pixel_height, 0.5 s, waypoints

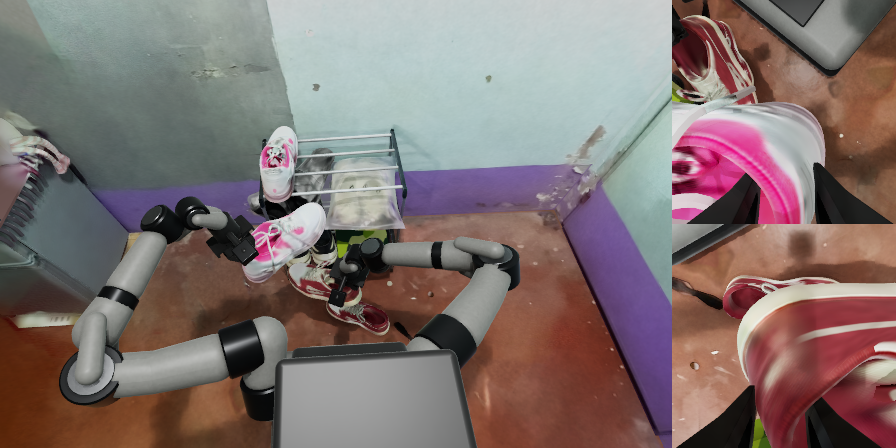R 20 1047 448, 5 100 -5, -92 7 38, 26. L -233 795 417, 30 94 -18, -74 11 -67, 28. Camera 1448, -2 84 54, 100 2 0

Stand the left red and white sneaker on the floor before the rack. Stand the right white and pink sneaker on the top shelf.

R338303281503493507494 L283216716513506486494
